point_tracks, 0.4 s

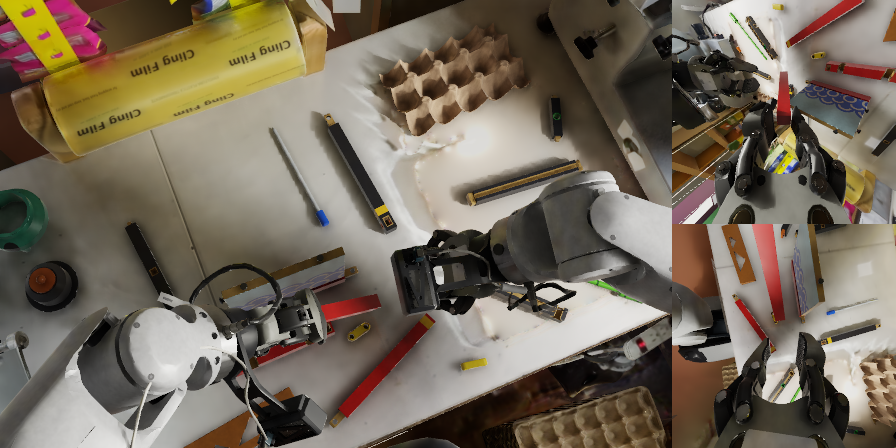R 93 74 905, -66 29 69, -20 -96 22, 37. L -33 109 840, 60 -4 80, -73 38 57, 18. Camera 1063, 0 -30 -95
0: (489.5, 258.6, 0.822)
1: (416.2, 306.5, 0.899)
2: (406.1, 261.9, 0.911)
10: (231.9, 336.7, 0.745)
11: (295.3, 324.3, 0.851)
12: (319.0, 314.0, 0.829)

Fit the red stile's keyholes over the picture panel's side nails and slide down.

0: (489.6, 258.4, 0.822)
1: (416.4, 306.8, 0.899)
2: (406.1, 261.2, 0.911)
10: (246.4, 324.8, 0.767)
11: (315.4, 314.4, 0.866)
12: (329.6, 308.6, 0.851)
